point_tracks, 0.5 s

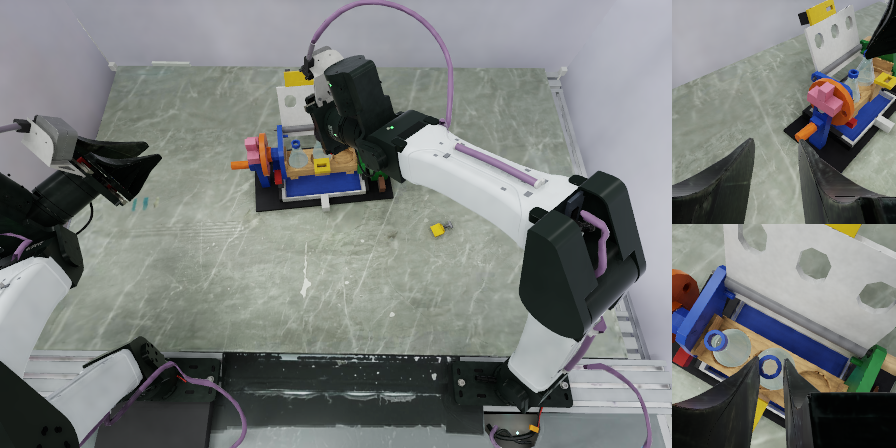R -27 -172 685, -48 -39 78, 82 -50 26, 17. L -300 -114 580, 62 -72 31, 78 57 -24, 32. Camera 720, 0 -39 -92
0: (355.2, 146.3, 0.591)
1: (313.1, 136.2, 0.680)
2: (329.6, 127.5, 0.690)
10: (82.2, 205.0, 0.543)
11: (156.8, 160.2, 0.574)
12: (135.2, 143.0, 0.586)

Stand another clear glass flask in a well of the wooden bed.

0: (353.5, 149.8, 0.595)
1: (315.8, 137.5, 0.687)
2: (324.8, 132.8, 0.692)
10: (82.4, 205.0, 0.543)
11: (156.8, 160.2, 0.574)
12: (135.3, 143.1, 0.587)
